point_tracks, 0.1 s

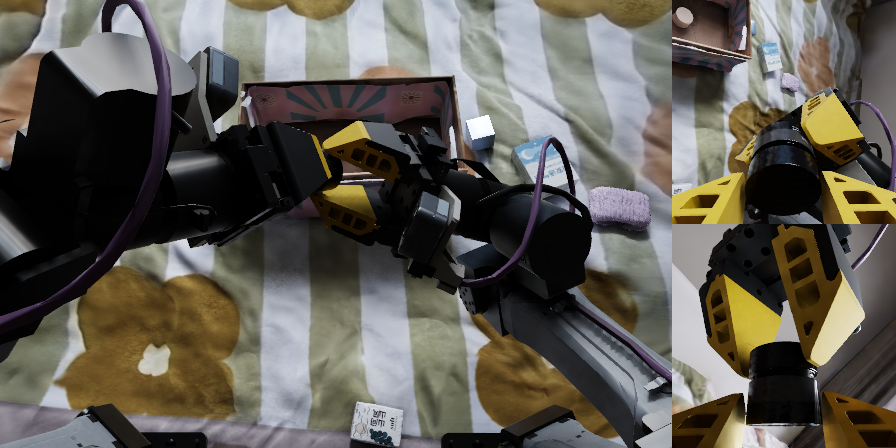R -6 -42 500, -92 -19 -34, 34 -82 -47, 35. L -30 -38 477, 66 -17 74, 66 -34 -67, 34. Camera 865, 1 -38 -93
0: (452.3, 202.6, 0.540)
1: (318.1, 200.3, 0.512)
2: (340.1, 144.2, 0.487)
10: (167.3, 197.7, 0.388)
11: (319.6, 162.7, 0.458)
12: (277.3, 189.3, 0.495)

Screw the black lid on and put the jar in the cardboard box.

0: (451.9, 202.5, 0.535)
1: (323.4, 185.6, 0.498)
2: (331.4, 164.9, 0.489)
10: (179.9, 193.8, 0.391)
11: (326.4, 177.9, 0.467)
12: (286.5, 173.7, 0.495)
